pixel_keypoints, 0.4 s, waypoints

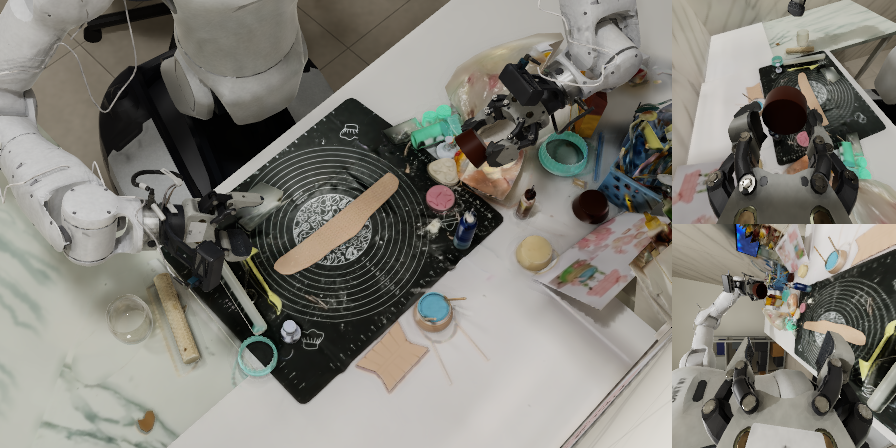R -123 -2 1307, 94 -1 34, -23 73 65, 91. L 232 -129 1385, -81 59 8, -48 -73 49, 58. Camera 1424, 0 -45 -89

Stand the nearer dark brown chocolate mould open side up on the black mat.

R404487523480432500479487515 L649352509584392468598416484
